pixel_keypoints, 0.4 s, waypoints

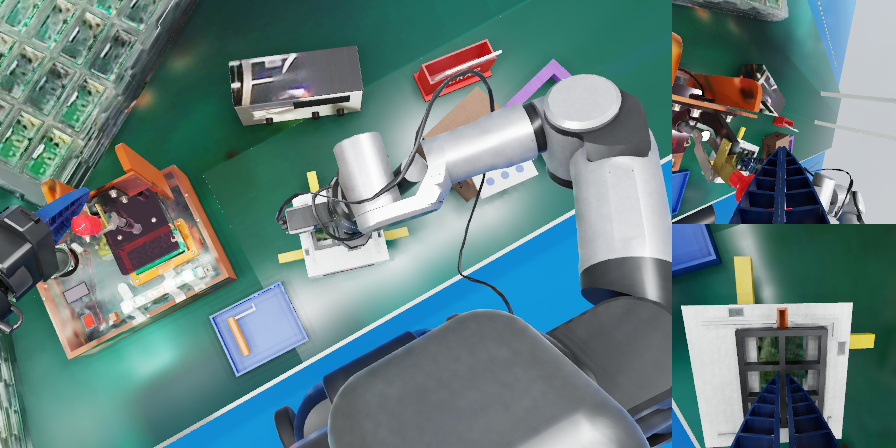R 8 -5 990, -16 16 97, -22 -97 13, 6. L -324 -33 698, 43 -66 61, 26 -56 -79, 0. Camera 1071, 0 -16 -99

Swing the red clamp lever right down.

R514475503505505503503488503 L201621529271512526272524525
